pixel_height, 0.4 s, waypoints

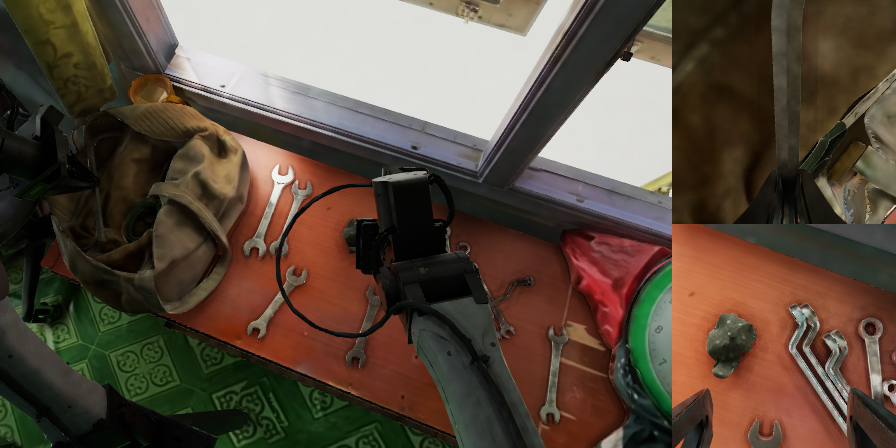R 84 632 218, 2 86 51, 100 -1 -1, 67. L -386 667 318, 44 89 7, 83 -44 35, 9. Camera 767, 0 94 35, 100 0 0

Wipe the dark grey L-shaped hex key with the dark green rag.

R394228158506497502501 L095190079493501500491
